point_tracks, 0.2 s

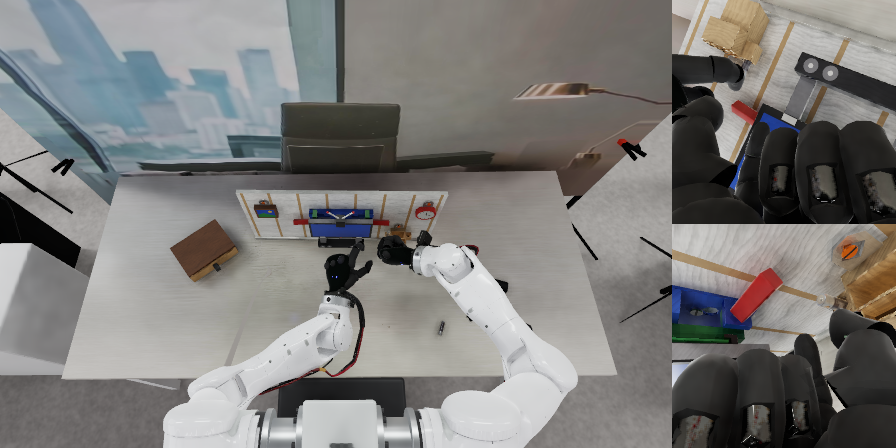R 162 51 1218, 5 -38 93, 100 0 -5, 18, tips -15 -134 190, -6 -157 189, -19 -118 105, -9 -115 98, 5 -116 88. L 85 94 1175, 83 -30 47, -45 -86 25, 32, tips -22 135 201, -15 169 194, -13 122 113, 1 121 103, 13 122 91. Camera 1233, -2 -45 -89
0: (392.7, 259.1, 1.107)
1: (383.2, 241.0, 1.219)
2: (395.8, 241.0, 1.217)
3: (-0.015, -0.134, 0.190)
4: (-0.006, -0.157, 0.189)
5: (-0.019, -0.118, 0.105)
6: (-0.009, -0.115, 0.098)
7: (0.005, -0.116, 0.088)
10: (330.7, 270.8, 1.119)
11: (360.9, 248.5, 1.182)
12: (369.3, 264.0, 1.169)
13: (-0.022, 0.135, 0.201)
14: (-0.015, 0.169, 0.194)
15: (-0.013, 0.122, 0.113)
16: (0.001, 0.121, 0.103)
17: (0.013, 0.122, 0.091)

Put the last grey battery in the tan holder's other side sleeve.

0: (397.0, 261.8, 1.101)
1: (386.8, 247.0, 1.217)
2: (400.3, 247.4, 1.215)
3: (-0.014, -0.135, 0.190)
4: (-0.006, -0.156, 0.188)
10: (330.8, 270.9, 1.118)
11: (360.9, 248.4, 1.182)
12: (369.4, 264.3, 1.168)
13: (-0.021, 0.135, 0.201)
14: (-0.015, 0.169, 0.193)
17: (0.013, 0.122, 0.090)
